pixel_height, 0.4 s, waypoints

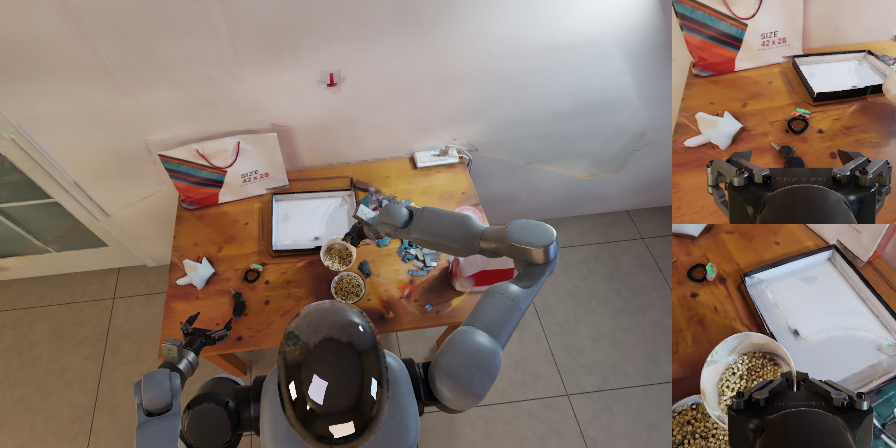R -6 1189 617, -49 84 25, 39 -5 92, 4. L -385 1141 345, 15 59 80, 99 -3 -17, 102. Camera 1303, -2 87 49, 100 3 0

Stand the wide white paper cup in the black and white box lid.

R343230138478500496497
